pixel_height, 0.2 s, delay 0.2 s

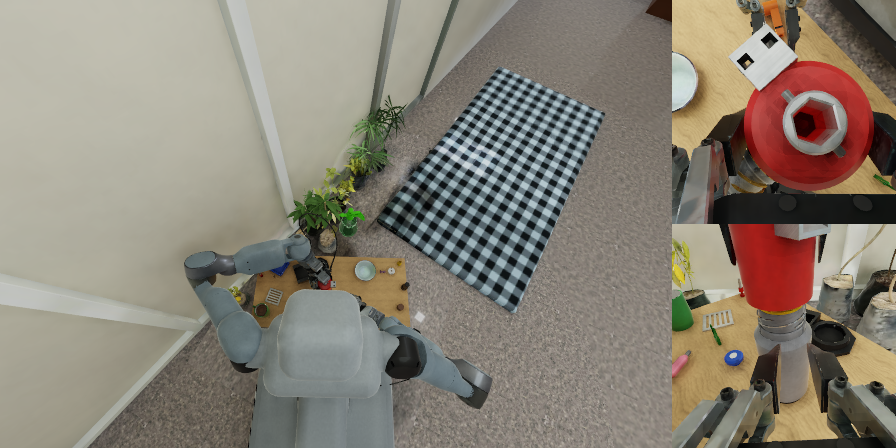R 33 1340 252, -75 34 56, 60 -1 80, 22. L -23 1284 279, 37 87 -33, -67 1 -74, 70. Camera 1557, 2 91 42, 100 -2 0

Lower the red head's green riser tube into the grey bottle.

R338294218500500500501 L326286261500499500459
